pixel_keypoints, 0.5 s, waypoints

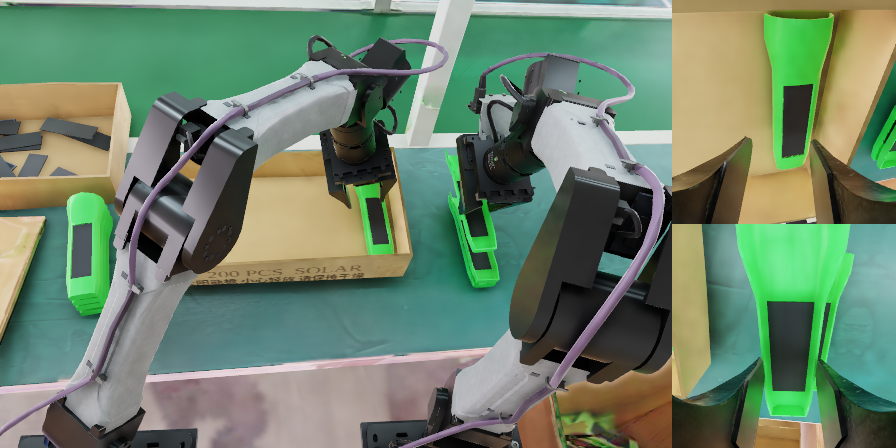R 210 -30 776, -18 16 97, 98 -7 19, 41. L 43 -44 806, 12 34 93, 98 -18 -6, 46. Camera 718, 9 -56 -82

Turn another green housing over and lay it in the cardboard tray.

R621391450541364406567342418 L370340399456405346419459349
